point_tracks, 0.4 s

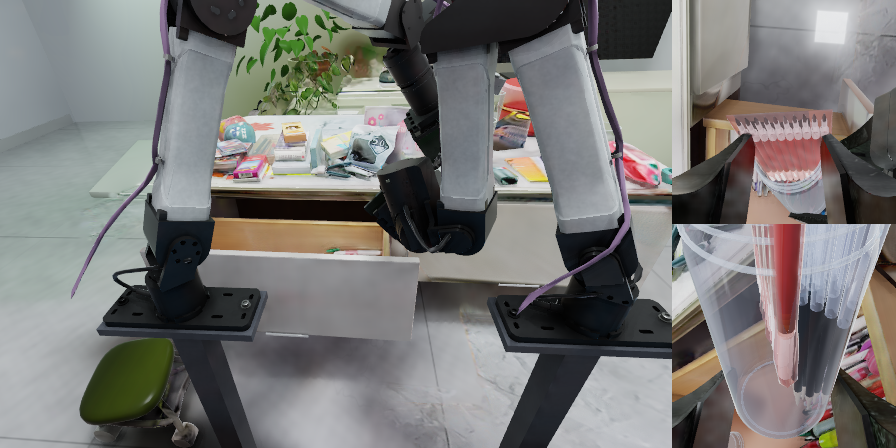R 98 -26 672, 2 -34 94, 73 65 21, 51. L 181 -122 624, 60 65 48, 0 59 -80, 37. Camera 819, -4 -84 -54
0: (394.7, 232.9, 0.559)
1: (373.4, 198.7, 0.664)
2: (398.9, 222.5, 0.679)
10: (402.4, 102.4, 0.567)
11: (439.6, 163.5, 0.601)
12: (432.3, 149.7, 0.647)

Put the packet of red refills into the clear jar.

0: (394.7, 232.9, 0.559)
1: (376.2, 201.1, 0.666)
2: (396.5, 220.1, 0.678)
10: (396.1, 114.2, 0.580)
11: (432.1, 171.9, 0.618)
12: (427.2, 161.6, 0.653)
